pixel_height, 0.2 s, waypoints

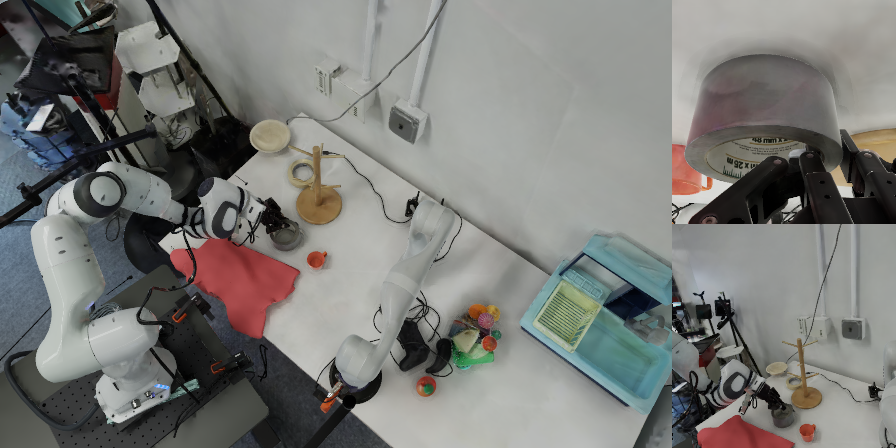R -168 1443 739, 61 79 6, -9 0 100, 19. Camera 1484, 1 89 45, 100 -1 0

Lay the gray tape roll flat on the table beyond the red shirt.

R285223040499500500527
